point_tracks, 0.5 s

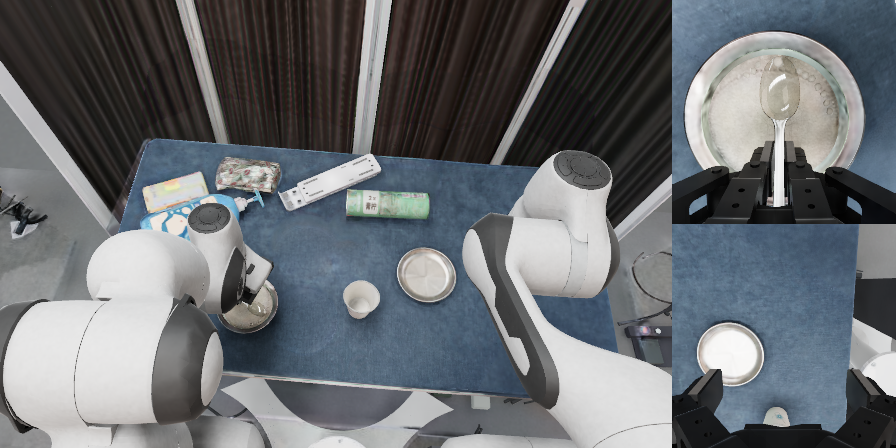R 291 87 939, -3 47 88, -8 88 -47, 85. L -213 155 1155, -2 51 86, -44 77 -46, 7. Camera 1172, 2 -46 -89
0: (524.3, 243.5, 0.833)
1: (499.3, 246.9, 0.964)
2: (503.1, 301.7, 0.914)
10: (229.1, 271.8, 1.052)
11: (234.5, 300.8, 1.149)
12: (241.0, 290.5, 1.161)

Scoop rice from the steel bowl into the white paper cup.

10: (228.0, 270.8, 1.052)
11: (234.9, 297.7, 1.152)
12: (239.9, 289.9, 1.161)
